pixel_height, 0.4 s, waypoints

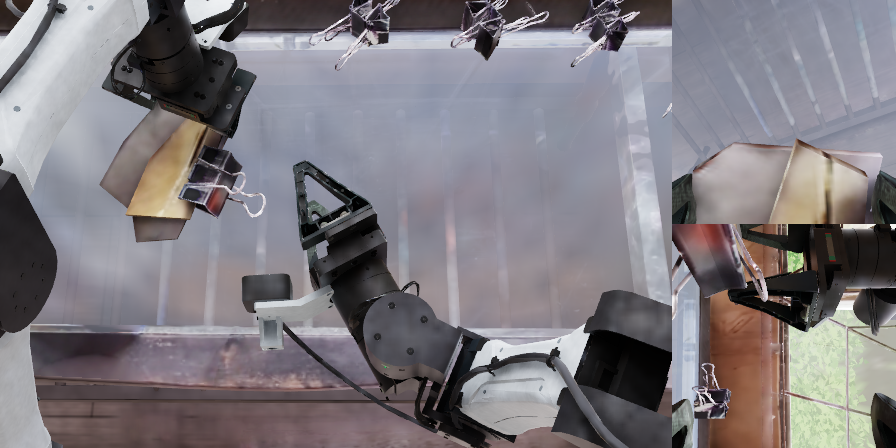R -51 709 274, -47 3 88, -1 -100 3, 91. L -175 744 384, -1 100 -2, 92 0 -39, 86. Camera 864, -4 94 33, 100 4 0

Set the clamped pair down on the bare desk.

R327199165493499493501 L206140046498500491487
